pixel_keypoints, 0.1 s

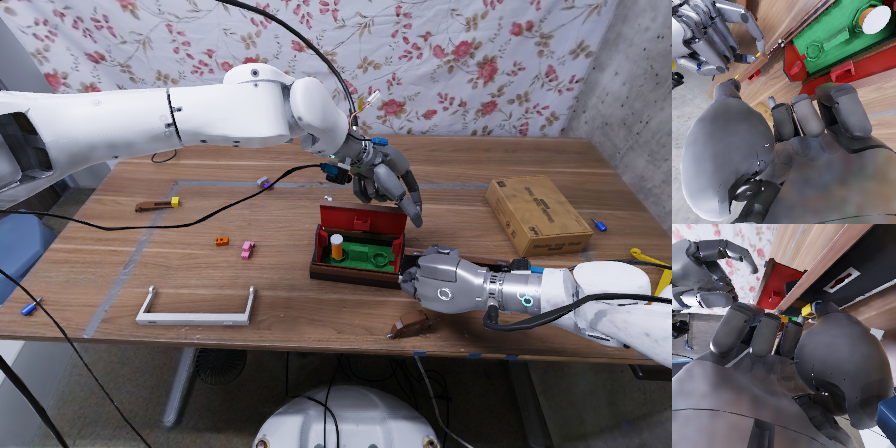R 166 89 640, -3 -25 97, 99 10 5, 16, tips -37 -148 233, -38 -175 234, -13 -138 139, 5 -143 129, 24 -149 124. L 138 -10 606, 39 91 16, 19 -24 95, 51, tips -61 138 227, -61 198 227, -25 148 130, -6 153 123, 13 163 111. Camera 617, -1 -69 -73

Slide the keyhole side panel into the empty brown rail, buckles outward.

R606614500580569500590571499r500500500 L552397500576484504577499495t500500500i500499500
